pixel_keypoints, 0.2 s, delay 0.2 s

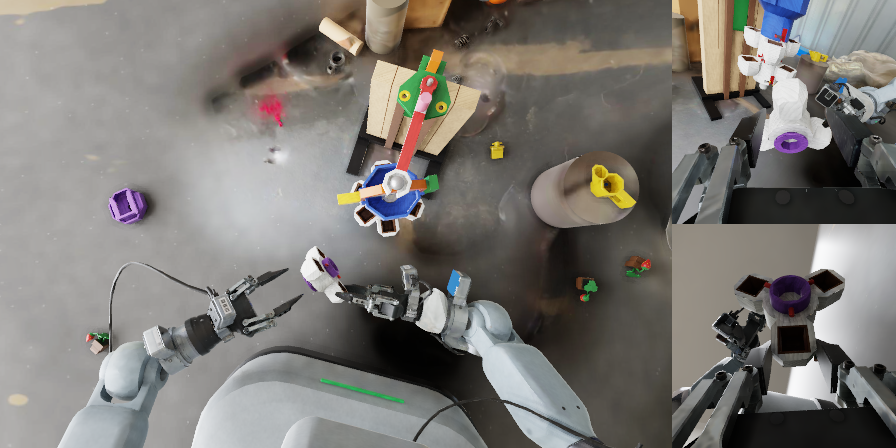R 11 134 776, -98 -22 0, 4 -18 98, 40. L -82 110 714, 86 -47 20, 51 78 -37, 55. Camera 967, -5 -7 -100

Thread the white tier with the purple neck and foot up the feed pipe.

R566619511508598537509593486 L400635498473619491445549501
